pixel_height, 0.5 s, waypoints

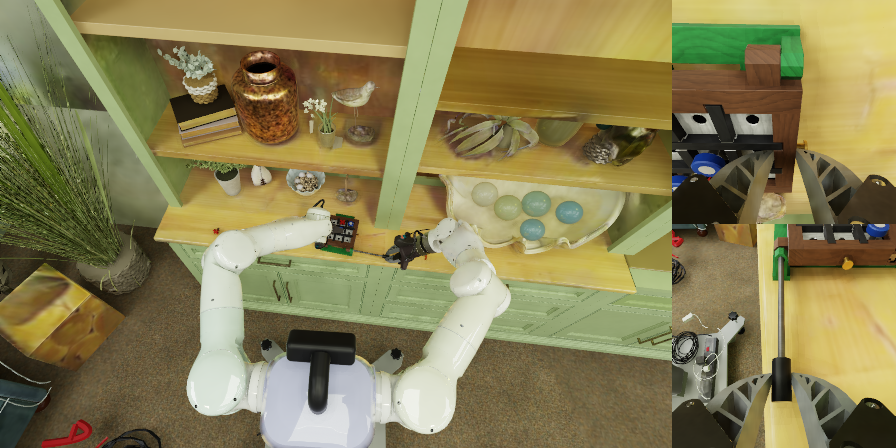R 203 1186 616, -63 77 13, 21 1 98, 13. L -29 1175 729, 11 87 49, -98 0 21, 16. Camera 1222, 1 84 54, 100 -1 0

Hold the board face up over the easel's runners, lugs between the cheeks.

R380255036500500500487 L326229047500500500484
